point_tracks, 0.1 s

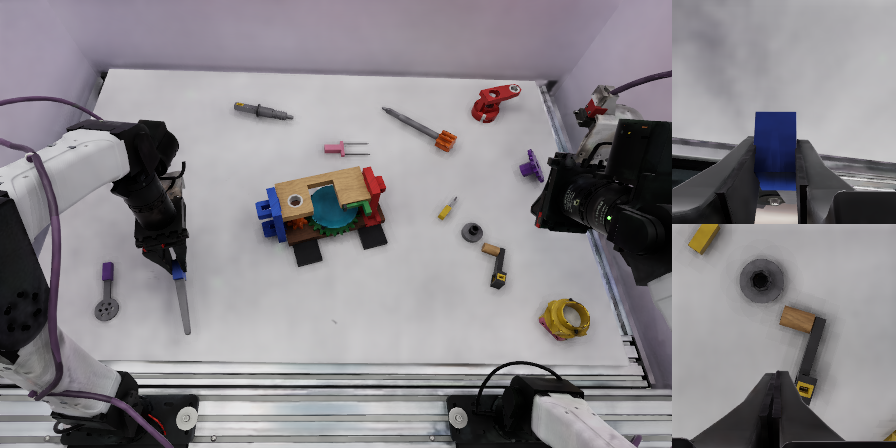R 306 -28 574, 2 -30 95, 100 8 1, 0. L -280 71 671, 1 61 79, 97 -21 15, 16. Camera 704, 3 -46 -89
0: (587.6, 230.8, 0.460)
1: (532.3, 204.7, 0.574)
2: (545.5, 205.7, 0.574)
10: (150.5, 222.2, 0.576)
11: (187.7, 261.8, 0.674)
12: (166.9, 266.4, 0.668)

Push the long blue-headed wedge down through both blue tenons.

0: (587.7, 230.9, 0.459)
1: (532.3, 204.7, 0.574)
2: (545.5, 205.7, 0.574)
10: (158.1, 220.6, 0.566)
11: (186.6, 258.2, 0.667)
12: (174.6, 260.2, 0.663)
